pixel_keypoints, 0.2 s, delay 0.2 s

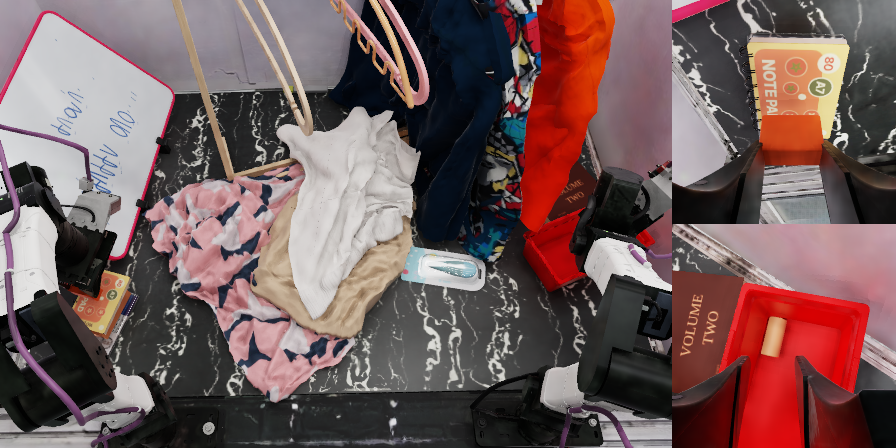R 495 -9 989, 64 -25 73, 60 75 -27, 35. L -422 101 925, -3 35 94, 96 26 -7, 41. Camera 957, -1 -51 -86

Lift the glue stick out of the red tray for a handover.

R747522546757485543777515544 L223563531269607521242596523
